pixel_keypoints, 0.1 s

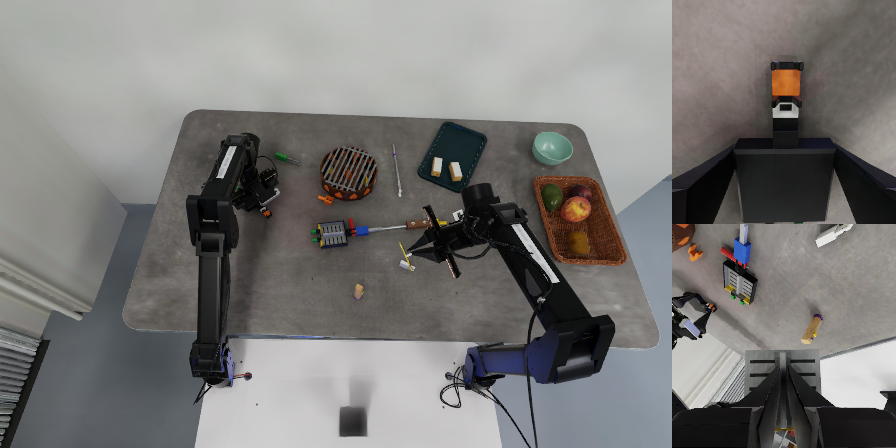R 177 62 872, -71 29 64, 40 91 3, 5. L -244 -70 1141, -2 49 87, -75 57 -34, 76. Camera 979, 2 -49 -87

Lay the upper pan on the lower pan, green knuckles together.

R615516523568527527572538528 L413425488414470495428454483
